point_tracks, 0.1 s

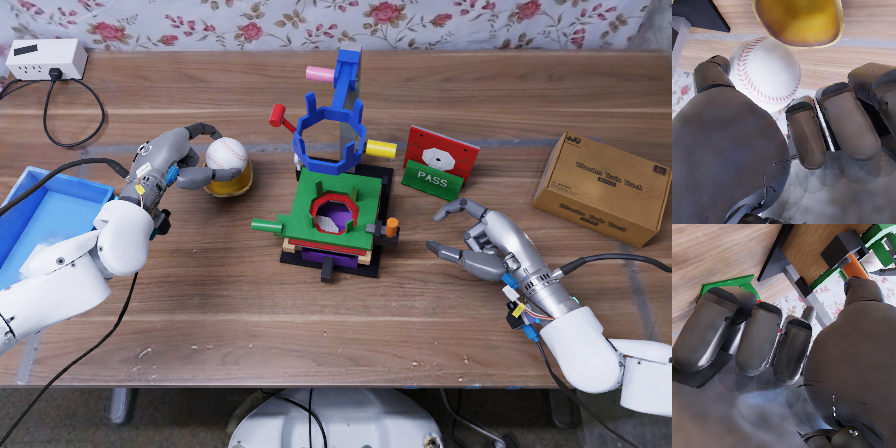R 158 14 816, -86 -3 51, -32 81 -49, 37, tips -49 -137 236, -47 -185 236, -19 -143 134, -1 -140 129, 18 -149 122. L -195 -111 903, 56 8 82, -50 -76 42, 65, tips -67 129 229, -69 208 228, -29 149 127, -8 150 123, 8 157 114. Camera 863, -1 -46 -89
0: (516.0, 236.2, 0.755)
1: (440.9, 217.9, 0.830)
2: (432.6, 247.9, 0.802)
3: (-0.049, -0.137, 0.236)
4: (-0.047, -0.185, 0.236)
5: (-0.019, -0.143, 0.134)
6: (-0.001, -0.140, 0.129)
7: (0.018, -0.149, 0.122)
10: (166.4, 145.7, 0.805)
11: (213.9, 143.0, 0.921)
12: (233.8, 177.7, 0.886)
13: (-0.067, 0.129, 0.229)
14: (-0.069, 0.208, 0.228)
15: (-0.029, 0.149, 0.127)
16: (-0.008, 0.150, 0.123)
17: (0.008, 0.157, 0.114)

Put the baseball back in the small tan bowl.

0: (516.0, 236.2, 0.755)
1: (441.1, 217.3, 0.831)
2: (432.4, 248.7, 0.802)
4: (-0.046, -0.184, 0.236)
10: (163.1, 142.0, 0.809)
11: (210.6, 141.4, 0.924)
12: (228.4, 169.4, 0.896)
